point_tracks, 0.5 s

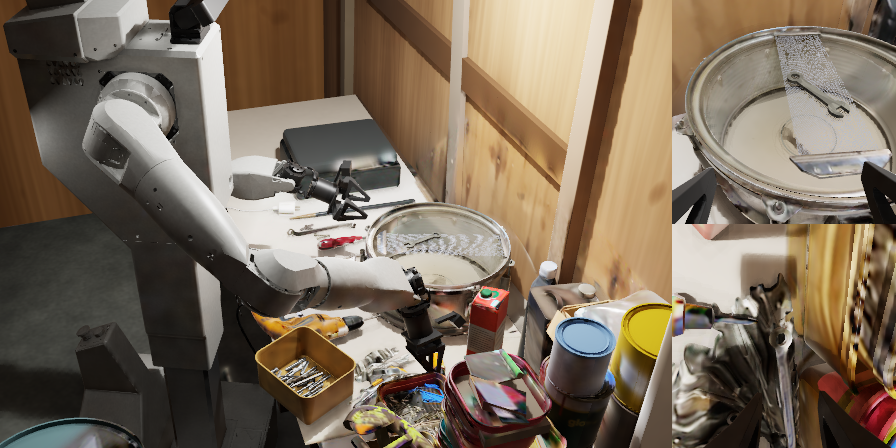R 220 331 1814, 31 93 22, 27 14 -95, 35. L 76 -46 2115, 93 37 9, -13 55 -83, 89. Camera 1383, 0 -83 -56
0: (417.3, 321.6, 1.787)
1: (427.6, 365.1, 1.840)
2: (436.9, 372.6, 1.788)
10: (322.9, 190.2, 2.104)
11: (362.5, 217.9, 2.070)
12: (366.7, 196.3, 2.161)

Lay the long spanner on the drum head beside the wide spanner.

0: (419.4, 334.1, 1.796)
1: (430.1, 377.2, 1.848)
2: (439.2, 384.8, 1.796)
10: (323.2, 190.3, 2.102)
11: (362.8, 218.1, 2.068)
12: (367.0, 196.4, 2.158)
